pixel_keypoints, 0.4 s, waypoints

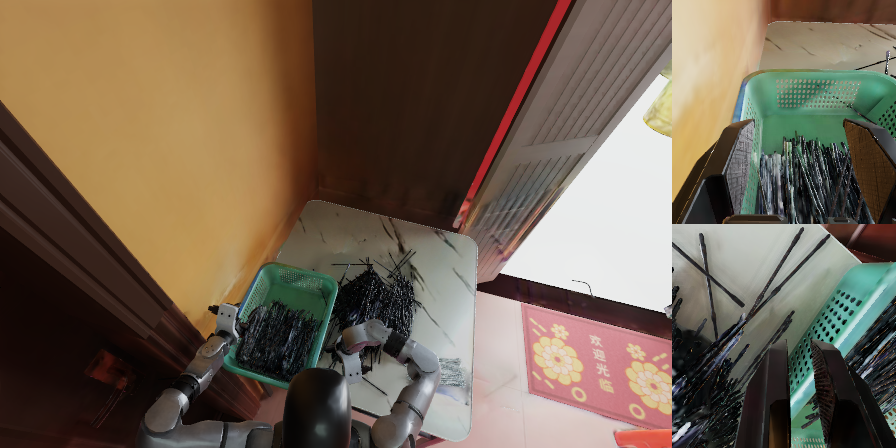R 1 397 929, -30 62 73, -92 3 -40, 11. L -256 240 906, 27 -46 85, 96 22 -18, 49. Camera 1102, 1 -64 -77

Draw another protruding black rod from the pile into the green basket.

R530695520523713518518719520 L388672500424630499400619501
